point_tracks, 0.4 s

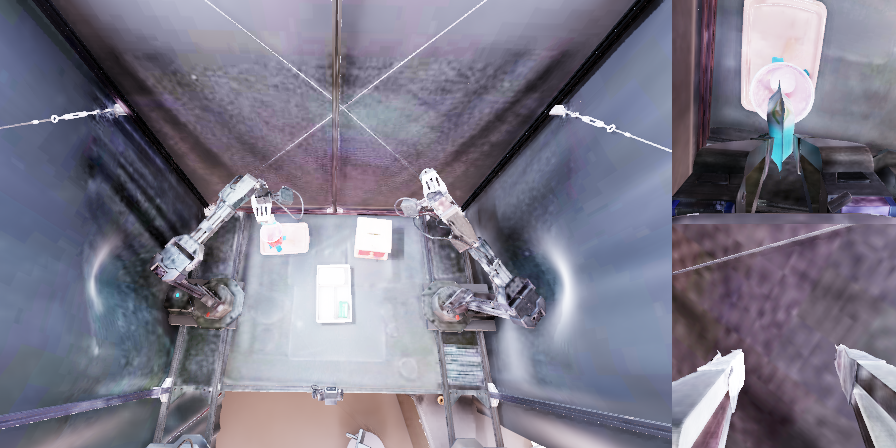R 307 -153 968, -4 -57 82, -47 -72 -52, 46. L -272 -31 1103, -3 44 90, 17 89 -42, 14. Camera 1256, 1 -42 -91
0: (440.5, 195.4, 0.870)
1: (431.4, 185.6, 0.985)
2: (425.4, 169.7, 0.951)
10: (257.4, 199.5, 0.995)
11: (264.3, 219.8, 1.096)
12: (263.7, 211.8, 1.110)

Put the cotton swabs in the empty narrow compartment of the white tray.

0: (440.6, 195.4, 0.869)
1: (431.5, 185.7, 0.985)
2: (425.4, 169.7, 0.951)
10: (269.6, 214.2, 0.935)
11: (280.5, 234.4, 1.033)
12: (281.0, 229.5, 1.043)
